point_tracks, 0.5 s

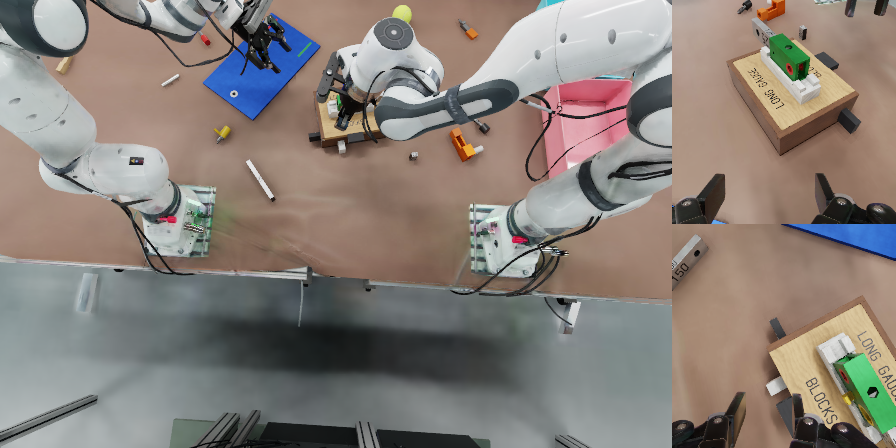R 17 -293 927, -25 14 96, 32 -92 21, 39. L -159 -490 1003, 64 40 66, -37 91 -20, 73. Camera 1035, 0 -22 -98
0: (355.0, 97.0, 0.812)
1: (338.6, 127.8, 0.920)
2: (345.3, 109.7, 0.933)
10: (251.1, 29.7, 0.924)
11: (276.9, 73.8, 0.994)
12: (289.2, 48.6, 1.013)

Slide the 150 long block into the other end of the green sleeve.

0: (322.8, 109.5, 0.809)
1: (309.2, 136.8, 0.919)
2: (319.8, 120.2, 0.931)
10: (251.0, 29.8, 0.924)
11: (276.8, 73.9, 0.994)
12: (289.2, 48.6, 1.013)
